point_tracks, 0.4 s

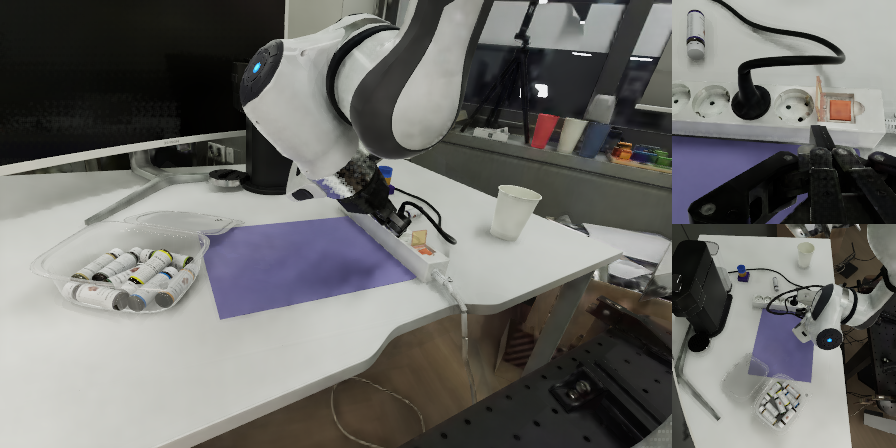R 104 8 579, 52 46 72, 51 50 -70, 0. Camera 321, 11 -90 -43
0: (364.8, 191.6, 0.493)
1: (394.0, 226.0, 0.586)
2: (401.5, 232.0, 0.572)

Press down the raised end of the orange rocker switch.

0: (366.9, 192.6, 0.491)
1: (395.9, 227.1, 0.584)
2: (403.5, 233.1, 0.570)
